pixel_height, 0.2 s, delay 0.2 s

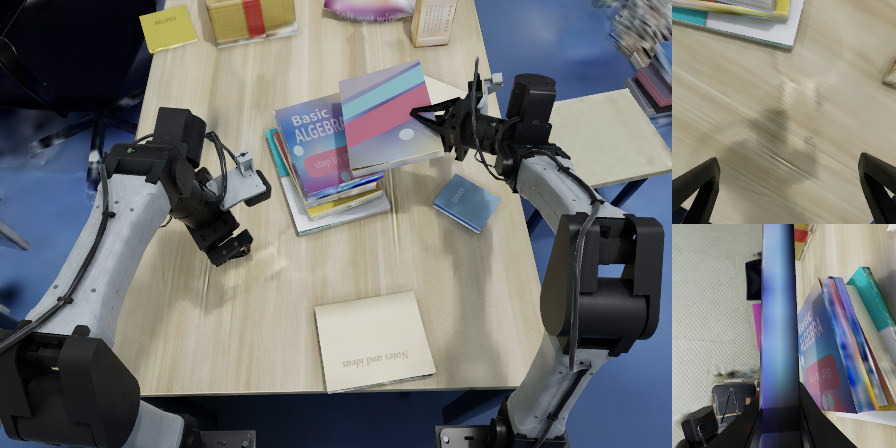R 137 638 546, -84 23 50, 25 97 -2, 18. L -179 681 360, 21 96 20, 56 5 -83, 97. Camera 842, -1 88 47, 100 1 0

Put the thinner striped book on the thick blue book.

R382106207505488504482 L204225170503492504501
